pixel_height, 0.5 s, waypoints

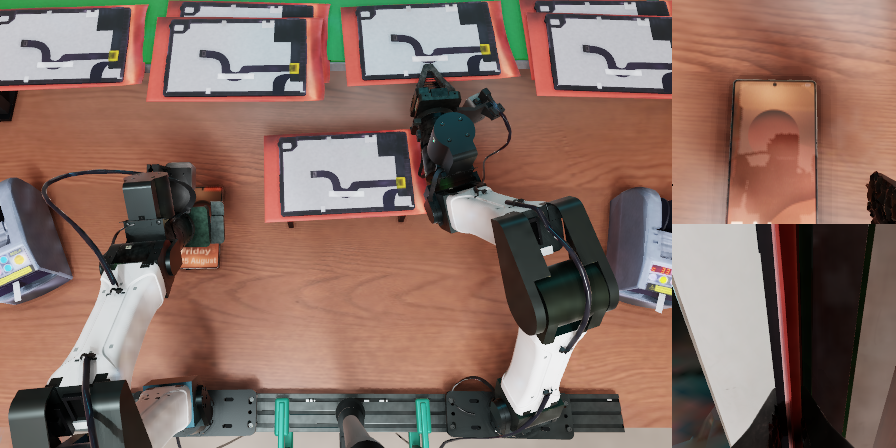R 156 706 513, -7 2 100, 1 100 -2, 7. L -251 808 301, -2 81 59, 100 1 2, 92. Camera 910, 0 94 33, 100 0 0

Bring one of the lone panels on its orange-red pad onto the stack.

R435064238499502499493 L178207177572498501501
